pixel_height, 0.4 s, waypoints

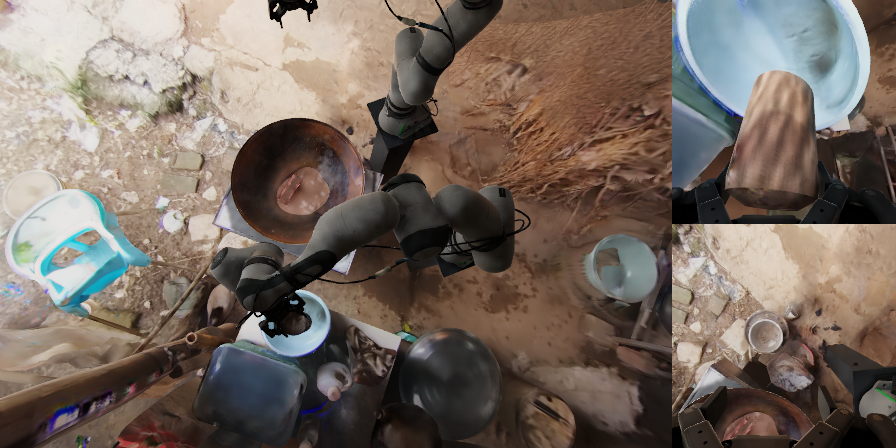R -133 911 860, 0 100 0, 97 0 26, 89. L -127 1065 -105, 48 70 -53, 70 6 71, 78. Camera 1413, 0 98 20, 100 0 0

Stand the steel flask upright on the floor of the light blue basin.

R296023502499500500500 L297324271498502501460
